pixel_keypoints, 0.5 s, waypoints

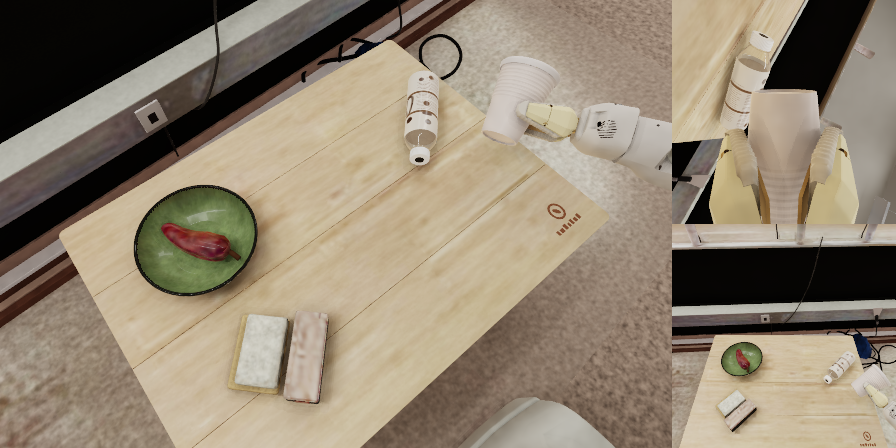R 318 -187 740, -93 -27 26, -25 -5 -97, 75. Camera 699, -1 -46 -89

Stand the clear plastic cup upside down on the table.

R749380490666390456684315513
